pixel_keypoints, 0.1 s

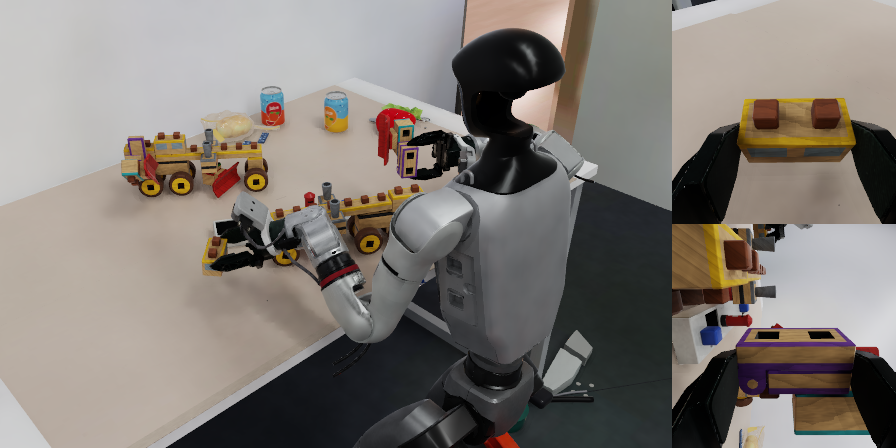R 145 -123 1328, -92 21 -33, 0 -85 -53, 63. L -195 47 1158, -93 27 25, 4 -60 80, 63. Camera 754, -1 -84 -54

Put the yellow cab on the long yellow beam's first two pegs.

R628388500574428497576380503 L463479488403468490391508504
